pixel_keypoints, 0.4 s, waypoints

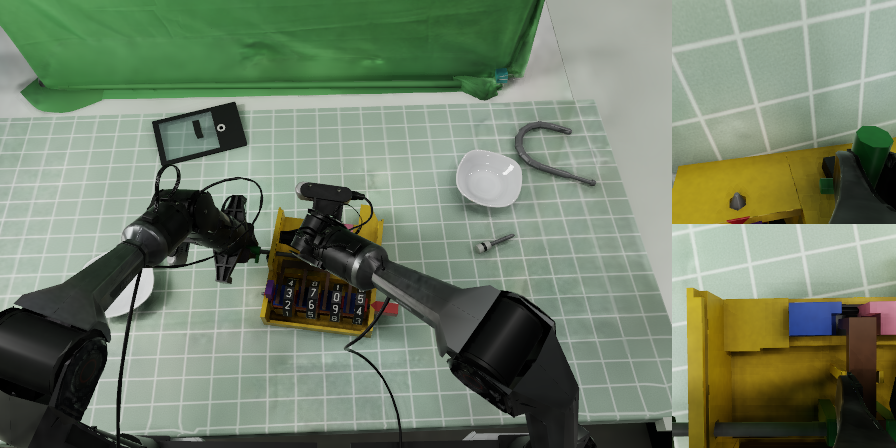R -15 34 853, 3 8 100, 99 12 -4, 25. L -156 44 861, 21 28 94, 13 -96 26, 16. Camera 860, 0 -44 -90

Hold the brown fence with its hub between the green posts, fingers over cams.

R487524466476525471505531471 L392512500422531497420547502
